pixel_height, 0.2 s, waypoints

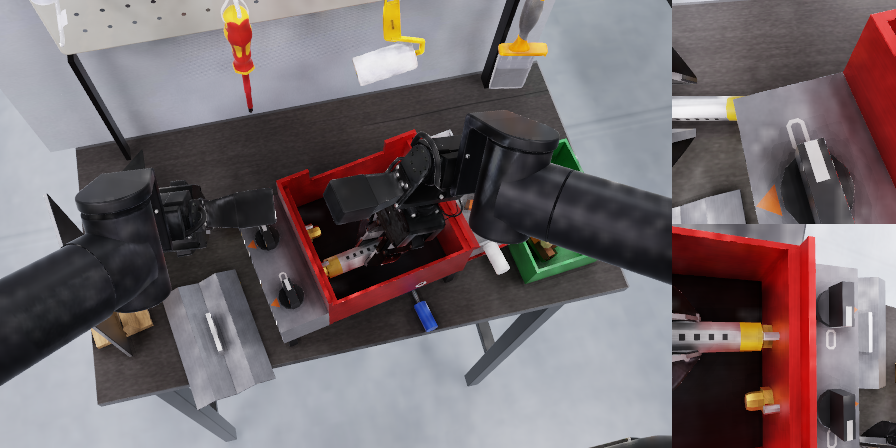R 49 856 327, -38 91 -16, -39 0 92, 24. L -192 875 378, 3 92 39, 12 38 -92, 33. Camera 953, 0 92 39, 100 0 0

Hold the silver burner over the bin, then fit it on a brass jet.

R372249096500500500476 L202219055500500500499
